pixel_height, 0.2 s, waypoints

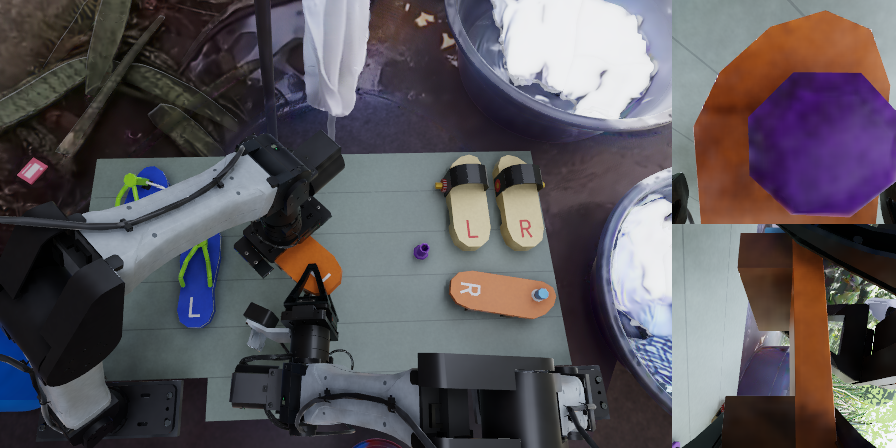R -19 676 132, 4 24 97, -22 -94 25, 34. L -66 690 188, -1 99 -11, 70 8 71, 96. Camera 883, 2 95 31, 100 -2 0

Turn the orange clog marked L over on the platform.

R314277208500500500466 L287247193500501500497
